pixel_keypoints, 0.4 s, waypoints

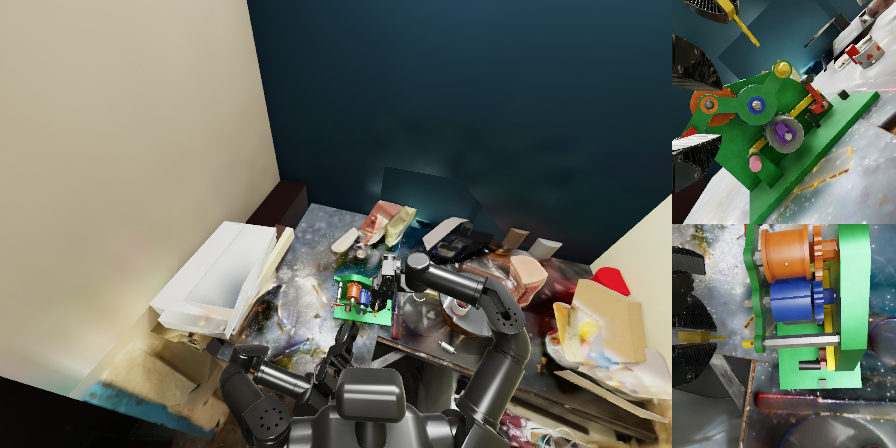R 158 325 1036, -6 73 68, 98 19 -11, 10. L 57 406 1062, 32 -51 80, -70 44 56, 40. Camera 1192, 0 -70 -71

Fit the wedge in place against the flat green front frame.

R546598513538622512543623513 L505690500508653503521647497
